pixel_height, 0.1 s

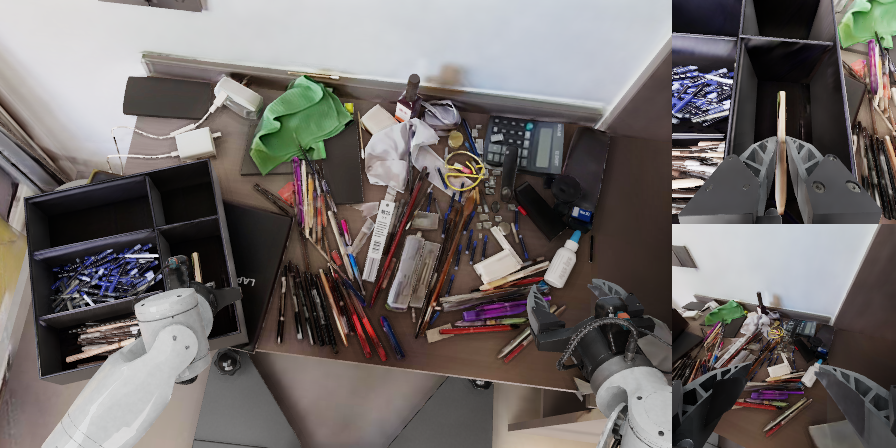R 315 913 210, -13 59 80, 99 2 14, 79. L -221 1080 248, -7 91 42, 97 -3 24, 9. Camera 1148, 0 95 32, 100 0 0

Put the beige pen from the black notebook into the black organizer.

L202293060499500500491
